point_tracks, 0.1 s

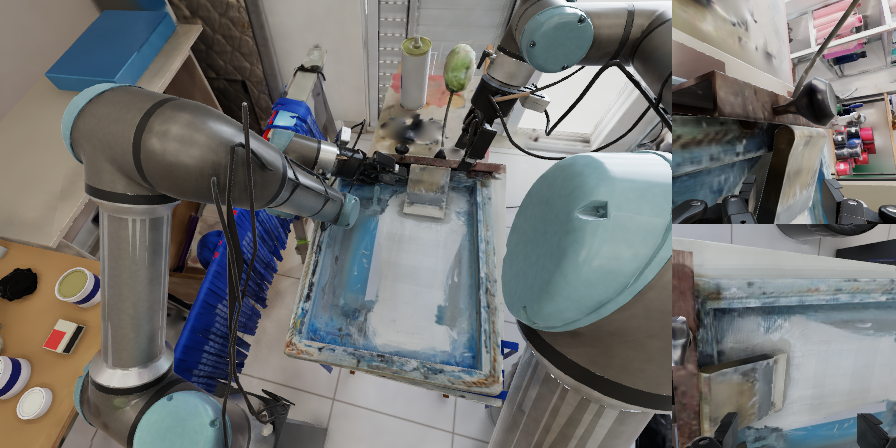R 265 -138 729, -21 70 68, -21 65 -73, 88. L 154 -119 863, 94 20 28, 33 -25 -91, 53. Camera 752, -13 -52 -84
0: (489.7, 106.5, 0.647)
1: (458.9, 146.8, 0.769)
2: (462.0, 172.7, 0.690)
10: (353.1, 165.3, 0.829)
11: (404.5, 171.2, 0.830)
12: (390.3, 182.2, 0.897)

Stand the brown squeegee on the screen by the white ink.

10: (355.3, 165.9, 0.832)
11: (406.0, 172.3, 0.834)
12: (392.7, 182.6, 0.896)
